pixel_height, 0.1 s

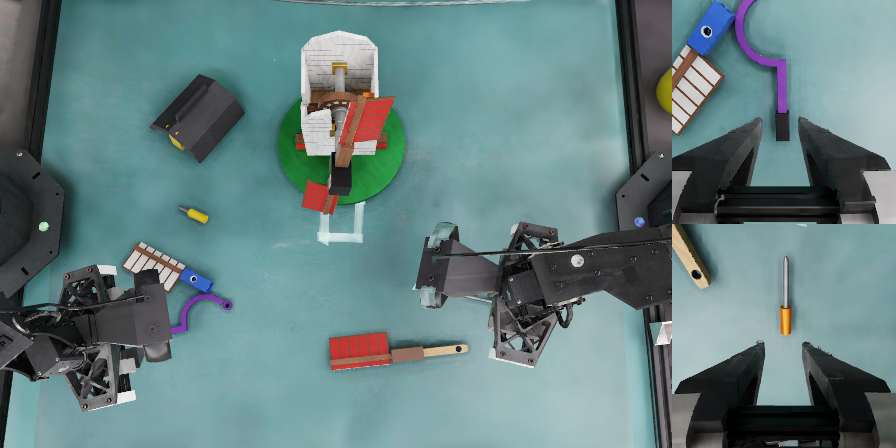R 200 728 63, 6 100 -2, 23 0 97, 27. L -255 730 24, 24 97 5, 23 -1 -97, 26. Camera 786, -2 98 22, 100 2 0

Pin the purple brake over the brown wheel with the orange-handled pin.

R509303038500499499501 L147333038500499500499
